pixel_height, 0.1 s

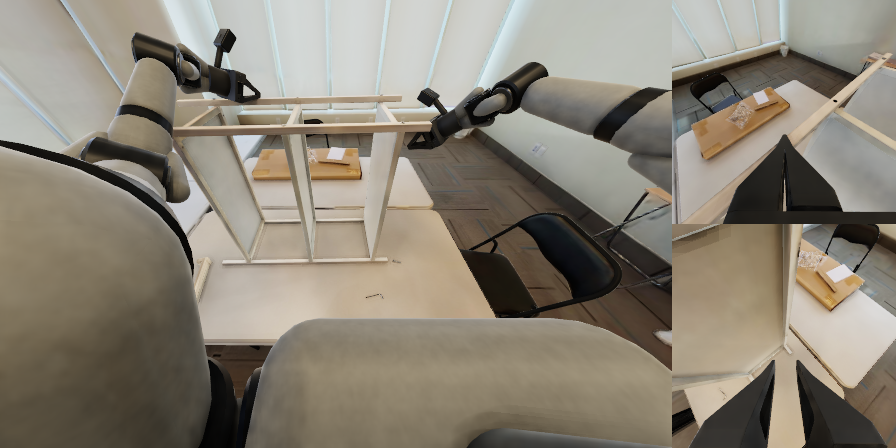R 239 243 586, -55 69 48, 63 -4 78, 25. L -236 128 667, 59 39 70, 76 1 -65, 0. Base. Camera 678, 0 71 70, 100 0 0

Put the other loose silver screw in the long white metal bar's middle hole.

R412163380495492494507 L257094552499500500500 B500500500
